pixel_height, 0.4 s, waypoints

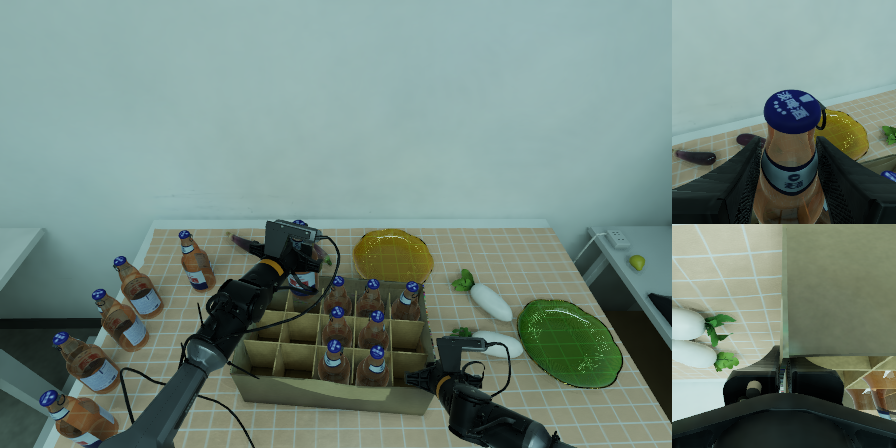R 216 757 323, 3 77 63, -100 0 5, 4. L -69 554 502, 31 35 88, 94 0 -33, 41. Camera 905, 1 71 71, 100 -1 0

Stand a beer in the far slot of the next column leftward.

R434368148500500500496 L304272243500501501459
